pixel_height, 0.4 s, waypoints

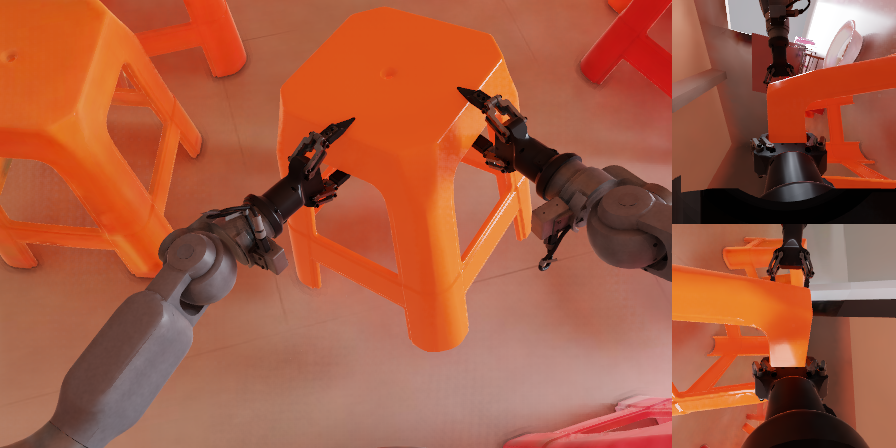R 190 749 546, -57 27 78, -22 -96 17, 80. L 26 771 506, 70 4 71, 13 97 -18, 81. Camera 1251, 0 90 43, 100 0 0

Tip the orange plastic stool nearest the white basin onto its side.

R453087551490501482460 L341132504486486482459
